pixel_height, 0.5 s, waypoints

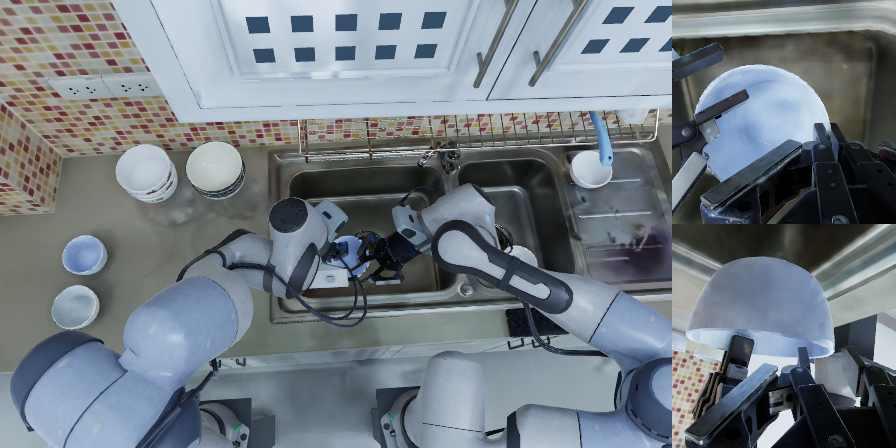R 55 1074 279, -72 60 -33, 55 21 -81, 32. L -21 1081 322, 18 98 6, -98 18 -2, 6. Camera 1210, 0 93 35, 100 0 0

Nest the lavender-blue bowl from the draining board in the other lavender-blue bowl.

R369266174500501501499 L327260116499501500494
